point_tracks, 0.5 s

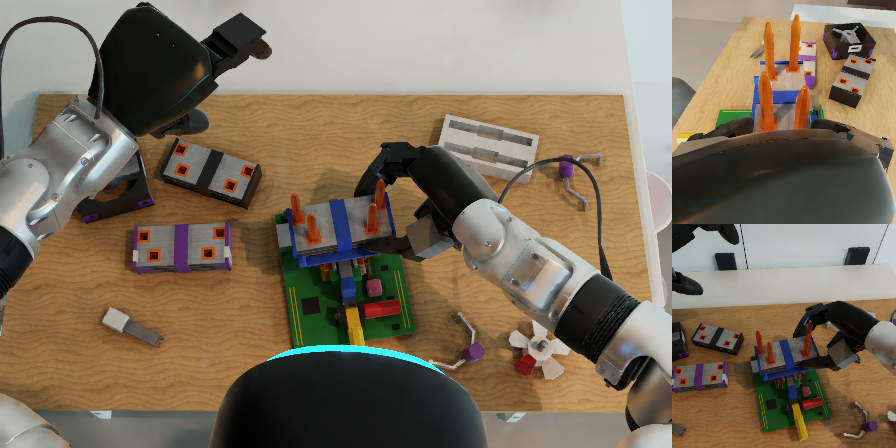R 32 -5 821, -85 32 41, -16 -91 38, 43, tips -31 58 136, -32 108 128, -56 40 57. L -89 -117 736, 43 -4 90, 65 -68 -34, 69, tips 9 43 133, 9 124 137, 43 42 57. Camera 859, -1 -38 -92
0: (485.4, 175.5, 0.772)
1: (375.7, 249.2, 0.809)
2: (364.0, 189.7, 0.833)
3: (-0.031, 0.058, 0.136)
4: (-0.032, 0.108, 0.128)
5: (-0.056, 0.040, 0.057)
10: (142.8, 70.0, 0.628)
11: (264.0, 48.2, 0.720)
12: (201.1, 125.1, 0.751)
13: (0.009, 0.043, 0.133)
14: (0.009, 0.124, 0.137)
15: (0.043, 0.042, 0.057)

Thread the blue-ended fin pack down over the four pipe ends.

0: (483.0, 181.5, 0.785)
1: (371.3, 233.8, 0.830)
2: (367.6, 215.1, 0.838)
10: (143.0, 69.9, 0.628)
11: (266.3, 45.6, 0.719)
12: (199.3, 127.4, 0.752)
